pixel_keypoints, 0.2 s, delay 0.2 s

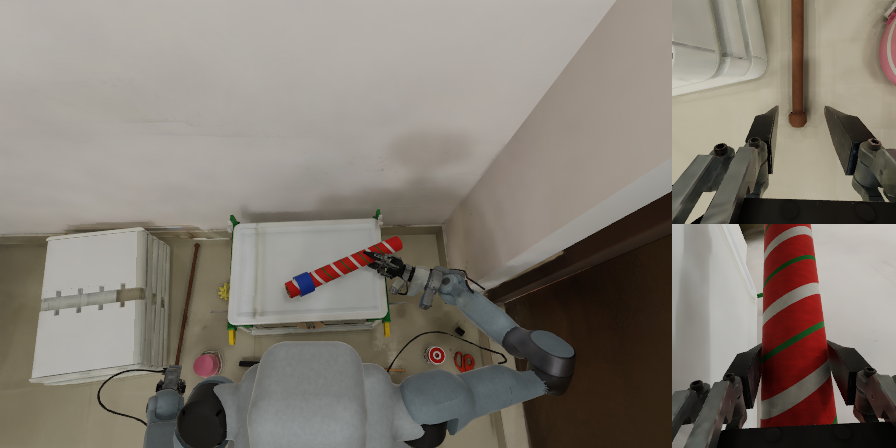R 94 106 1213, -93 -35 9, 12 -53 -84, 50. L -591 569 1374, -33 12 94, 94 17 30, 37. Camera 1568, 2 -37 -93

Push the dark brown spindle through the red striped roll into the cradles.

R564569500528552486530546515 L336748504345734502331734505
